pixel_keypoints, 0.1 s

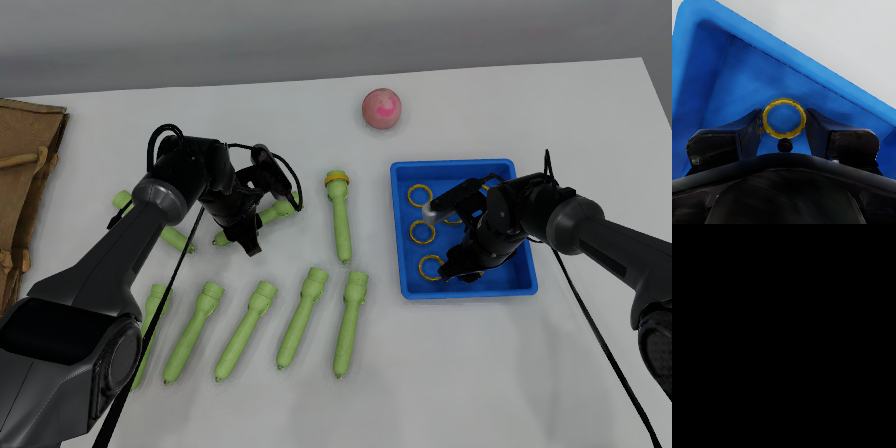R 206 61 770, -1 38 93, -86 47 -20, 39. L -138 3 793, 10 34 94, -47 -82 34, 22. Camera 747, 0 -39 -92

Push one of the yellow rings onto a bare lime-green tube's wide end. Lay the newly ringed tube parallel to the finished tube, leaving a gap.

R658518500640555495629564505 L387456495408492491413508500
